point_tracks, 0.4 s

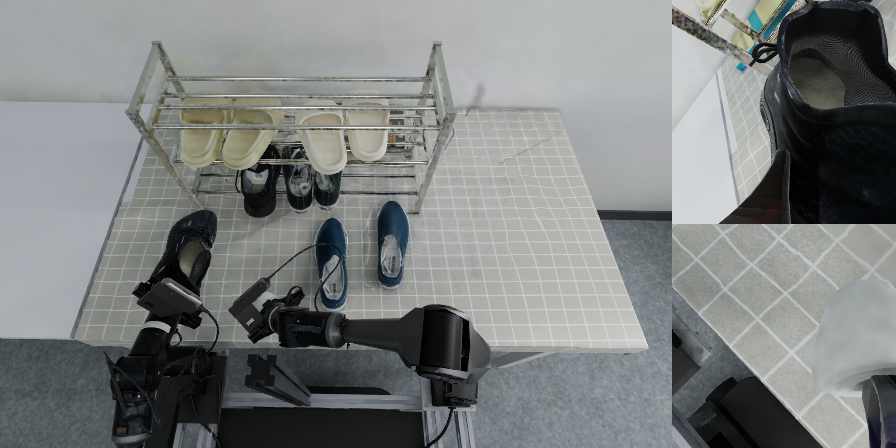R -153 202 838, -36 10 93, 70 -62 34, 0. L -337 124 777, -5 -57 82, 63 62 47, 74. Camera 930, 0 -48 -88
0: (281.6, 318.1, 0.727)
1: (266.7, 313.9, 0.835)
2: (273.3, 307.8, 0.842)
10: (160.2, 326.3, 0.679)
11: (197.2, 292.9, 0.799)
12: (160.8, 269.4, 0.755)

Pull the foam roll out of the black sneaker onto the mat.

0: (281.1, 321.4, 0.730)
1: (266.7, 316.7, 0.838)
2: (273.2, 310.5, 0.845)
10: (160.1, 326.4, 0.679)
11: (189.8, 288.2, 0.790)
12: (168.7, 274.6, 0.765)
